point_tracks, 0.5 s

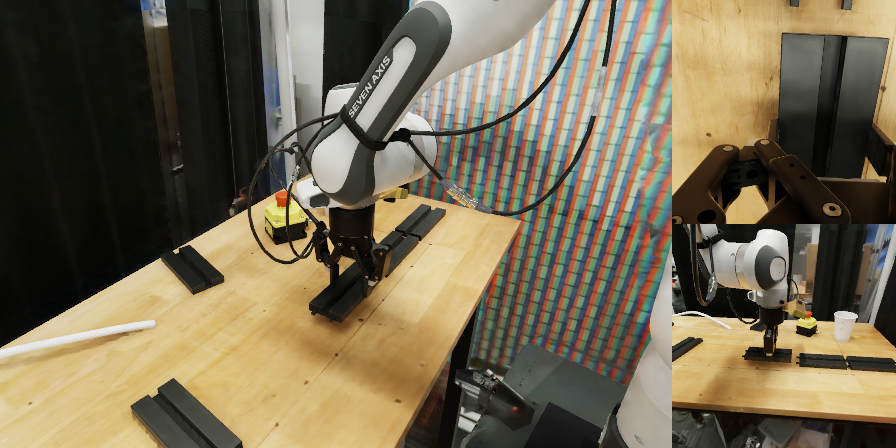R 26 110 809, 1 90 44, 85 23 -47, 64. Camera 508, 0 -88 -47
0: (351.6, 225.6, 0.756)
1: (330.9, 279.6, 0.829)
2: (372.0, 293.5, 0.789)

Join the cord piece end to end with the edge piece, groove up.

0: (351.2, 230.4, 0.769)
1: (334.4, 283.7, 0.839)
2: (365.2, 295.0, 0.809)
